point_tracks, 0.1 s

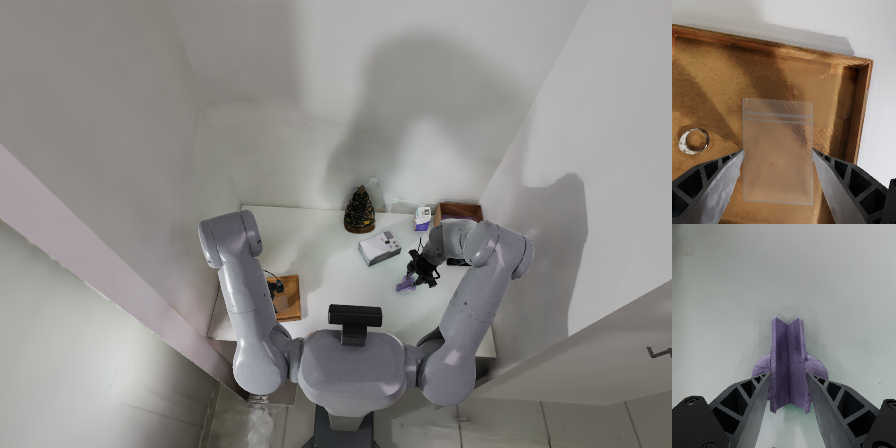R 257 199 1244, -33 63 70, -38 -77 52, 26. L -214 277 1227, 22 49 84, 29 79 -53, 54. Camera 1187, 0 -56 -83
0: (428.0, 262.3, 1.160)
1: (413.7, 287.4, 1.232)
2: (407.2, 276.0, 1.256)
10: (259.2, 293.8, 1.125)
11: (275.4, 315.4, 1.207)
12: (271.2, 295.5, 1.246)

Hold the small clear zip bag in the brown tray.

0: (428.9, 263.3, 1.157)
1: (414.5, 288.3, 1.229)
2: (408.1, 277.1, 1.253)
10: (259.3, 293.9, 1.125)
11: (275.2, 314.1, 1.209)
12: (271.5, 296.8, 1.244)
